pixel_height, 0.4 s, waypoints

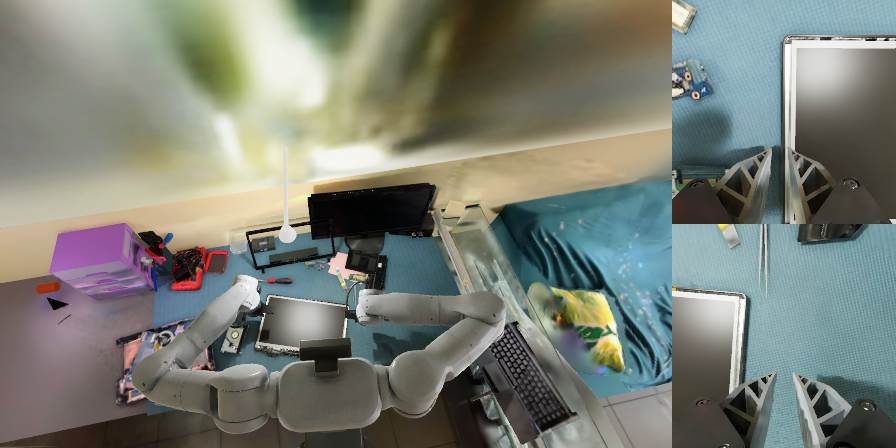R 100 1274 377, -2 99 13, 100 2 -6, 13. L -287 1309 401, 1 100 3, 99 0 -12, 13. Camera 1352, 0 85 52, 100 0 0

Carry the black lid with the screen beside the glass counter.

R351326053487505499499 L260316040497501500499
